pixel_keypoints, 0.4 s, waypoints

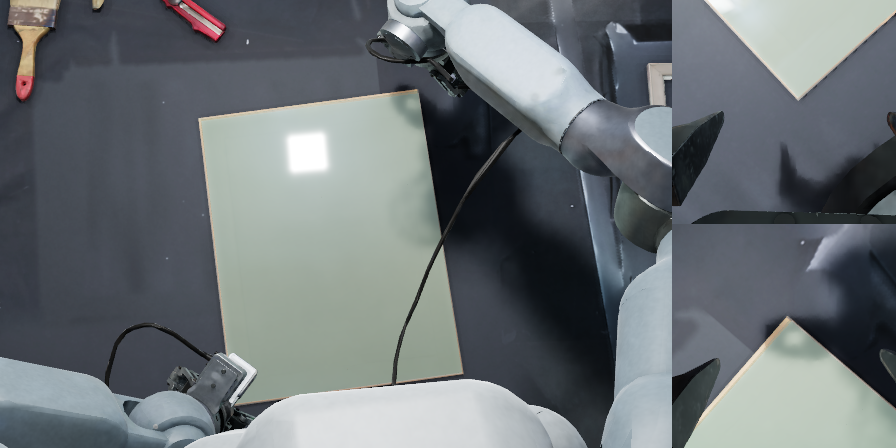R 127 -220 1412, 6 11 99, 79 60 -12, 101. L -146 239 1325, 10 4 99, 82 57 -10, 100. Camera 1459, 0 -18 -98

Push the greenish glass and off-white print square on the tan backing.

done
